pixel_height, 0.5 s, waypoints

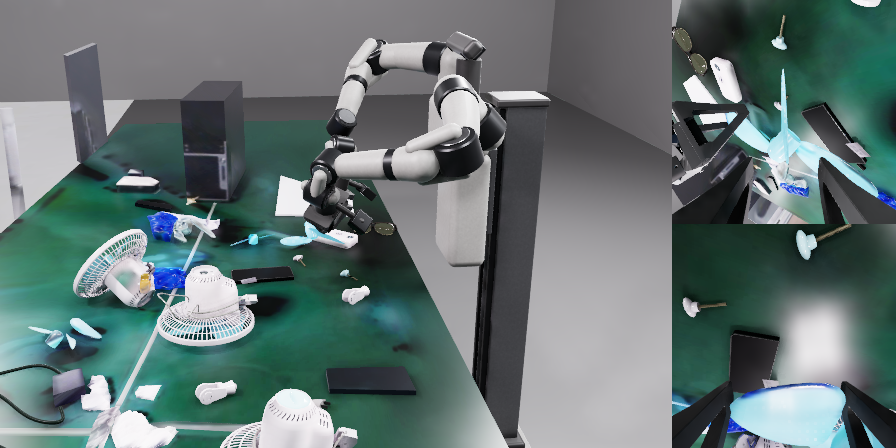R -22 668 1852, -25 97 -6, 39 4 -92, 66. L -22 619 1699, 0 74 67, -50 58 -64, 41. Camera 824, 0 34 94, 100 0 0

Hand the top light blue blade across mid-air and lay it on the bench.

R327221156500500500495 L326235159502499499499
